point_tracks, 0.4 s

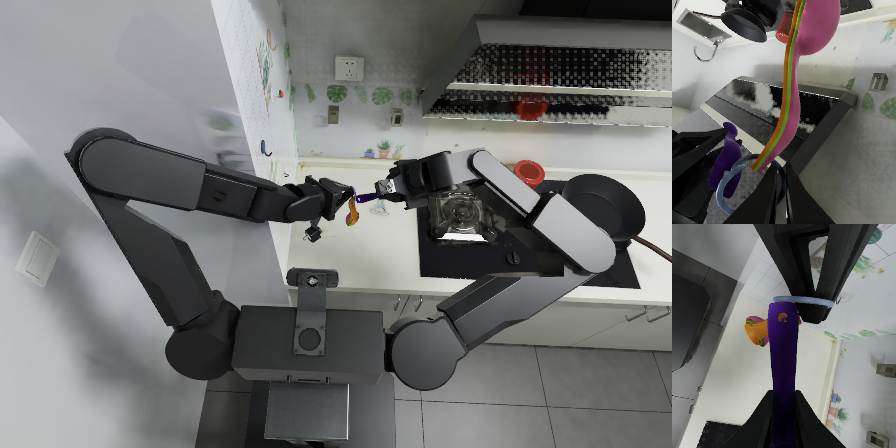R 106 -68 893, -61 18 77, -23 -97 5, 14. L 30 -73 902, 79 -20 59, -60 -46 65, 6. Camera 1271, 1 -51 -86
0: (425.1, 179.4, 0.800)
1: (385.0, 201.0, 0.892)
2: (381.5, 186.3, 0.894)
10: (305.3, 200.4, 0.832)
11: (345.9, 189.5, 0.910)
12: (353.0, 194.0, 0.894)

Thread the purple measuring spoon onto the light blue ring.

0: (423.7, 179.7, 0.806)
1: (383.4, 198.1, 0.899)
2: (381.3, 189.5, 0.900)
10: (305.3, 200.4, 0.832)
11: (346.7, 189.9, 0.909)
12: (352.2, 193.5, 0.896)
